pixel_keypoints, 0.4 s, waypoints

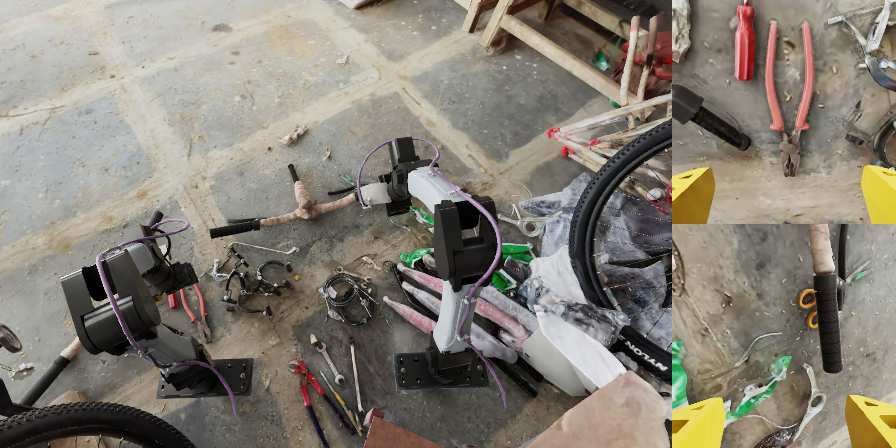R 144 -72 1054, -14 15 98, -23 -97 11, 58. L -421 169 1002, -7 41 91, 87 -42 25, 73. Camera 1123, -1 -49 -87

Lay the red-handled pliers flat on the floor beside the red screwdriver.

R565445500555483500548439501 L322573479358581482319608479
